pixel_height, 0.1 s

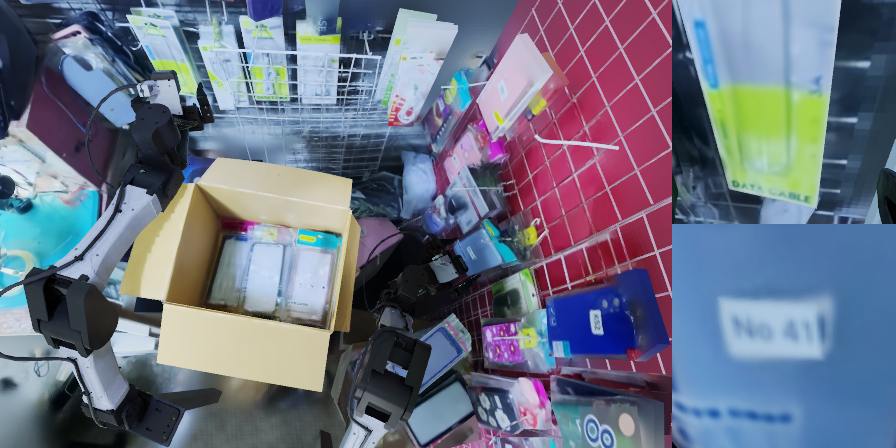R 347 858 264, 90 1 44, 44 6 -89, 98. L -313 632 558, -15 10 98, 99 2 14, 97. Camera 963, 4 92 38, 100 -4 0

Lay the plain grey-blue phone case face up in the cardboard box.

R464259105500500500495 L176091332500500500501
